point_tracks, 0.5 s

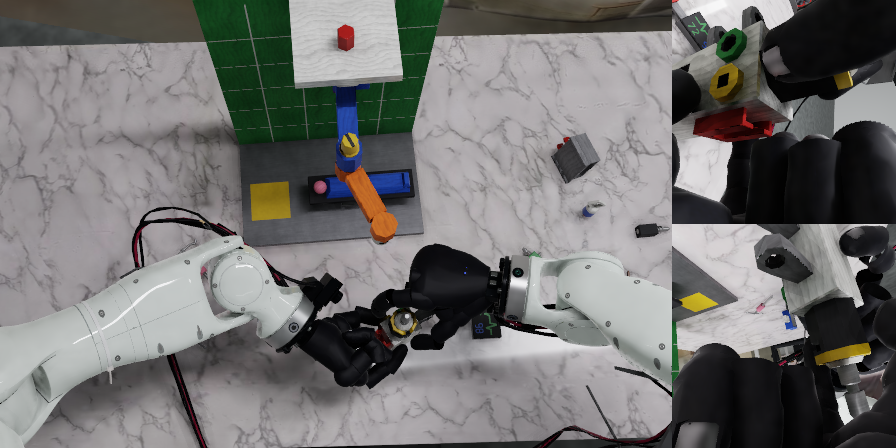R 87 131 938, -50 74 45, 76 63 -19, 44, tips -25 -128 201, -12 -180 197, -30 -137 94, -13 -136 82, 2 -128 80. L 78 154 991, 73 -32 61, 55 80 -24, 33, tips -36 144 188, -25 178 183, -29 139 86, -18 136 76, 1 130 70. Camera 1124, 0 -29 -96
0: (454.5, 257.8, 0.885)
1: (383.5, 307.4, 0.944)
2: (421.0, 338.9, 0.932)
3: (-0.025, -0.128, 0.201)
4: (-0.012, -0.180, 0.197)
5: (-0.030, -0.137, 0.094)
6: (-0.013, -0.136, 0.082)
7: (0.002, -0.128, 0.080)
10: (329.3, 372.9, 0.918)
11: (403.1, 350.4, 0.984)
12: (381.2, 318.5, 0.997)
13: (-0.036, 0.144, 0.188)
14: (-0.025, 0.178, 0.183)
15: (-0.029, 0.139, 0.086)
16: (-0.018, 0.136, 0.076)
17: (0.001, 0.130, 0.070)

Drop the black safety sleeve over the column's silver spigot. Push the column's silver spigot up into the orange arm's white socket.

0: (470.6, 237.3, 0.854)
1: (395.1, 289.1, 0.914)
2: (436.4, 323.3, 0.901)
10: (329.1, 372.9, 0.918)
11: (396.1, 340.4, 0.989)
12: (387.9, 328.5, 0.993)
